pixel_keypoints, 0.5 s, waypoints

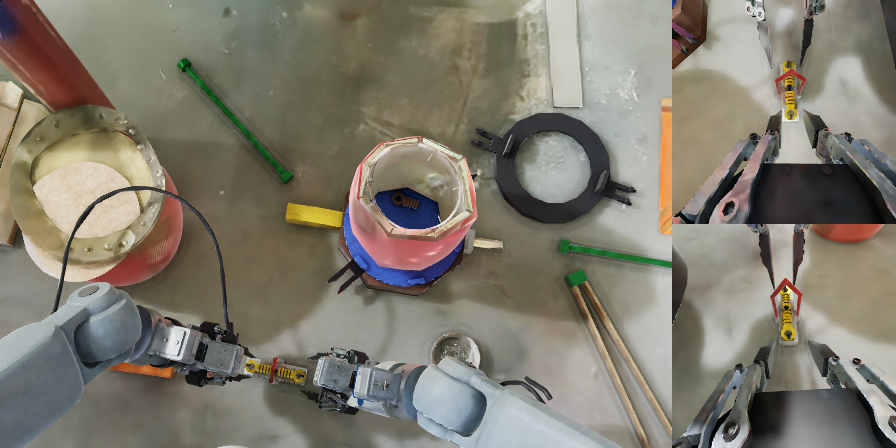R -42 238 1205, -64 5 77, 20 -95 23, 49. L -137 220 1188, 53 32 79, -22 95 -23, 28. Camera 1247, 0 -23 -97

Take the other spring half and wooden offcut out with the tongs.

R603756422543770437567698443 L365606385421649399428610394
